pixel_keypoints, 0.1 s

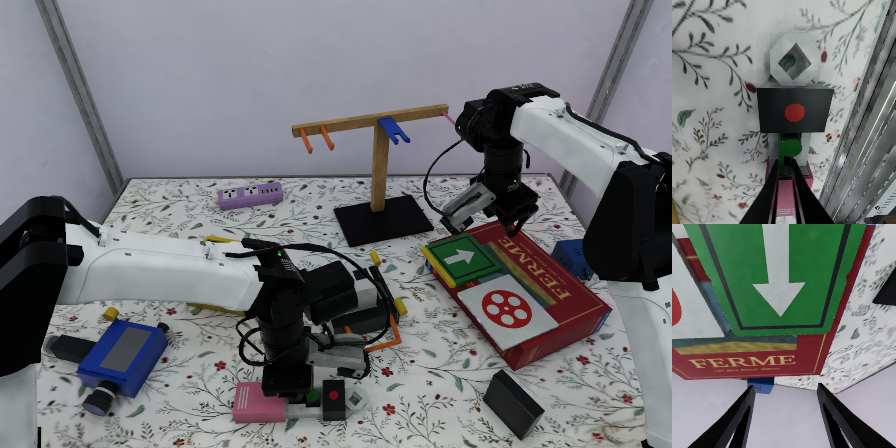R 306 -4 789, 25 67 70, -38 -60 71, 60. L -63 252 645, 5 79 60, 5 60 -80, 13. Camera 647, -1 -76 -65

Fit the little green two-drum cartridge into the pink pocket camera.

R665424498677515501651480496 L449685494458767504458741497
